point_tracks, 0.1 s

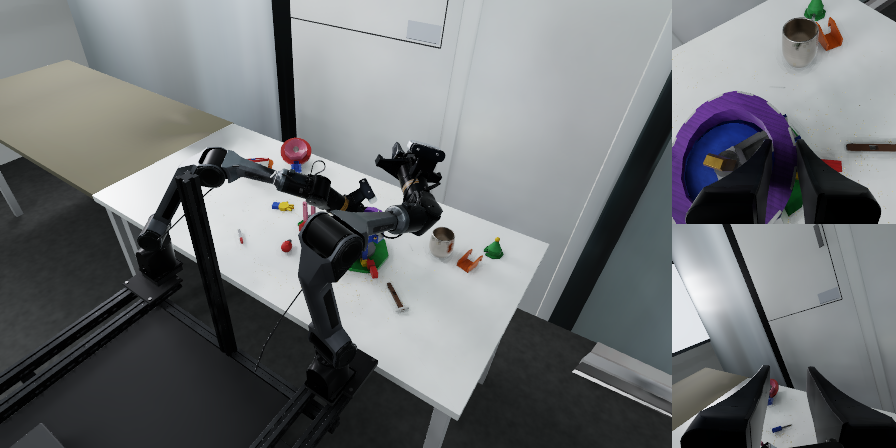R 162 -177 1076, -8 -73 68, 92 21 34, 29. L 93 7 1262, 62 41 67, 30 66 -68, 20. Camera 948, 1 -77 -63
0: (413.7, 183.8, 0.995)
1: (394.8, 147.4, 1.068)
2: (412.7, 153.0, 1.085)
10: (342.9, 207.9, 1.182)
11: (371.5, 231.1, 1.249)
12: (366.5, 221.7, 1.276)

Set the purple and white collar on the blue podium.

0: (413.6, 183.8, 0.995)
1: (394.8, 147.4, 1.068)
2: (412.6, 153.0, 1.085)
10: (340.9, 206.4, 1.189)
11: (368.9, 228.3, 1.258)
12: (365.5, 222.1, 1.277)
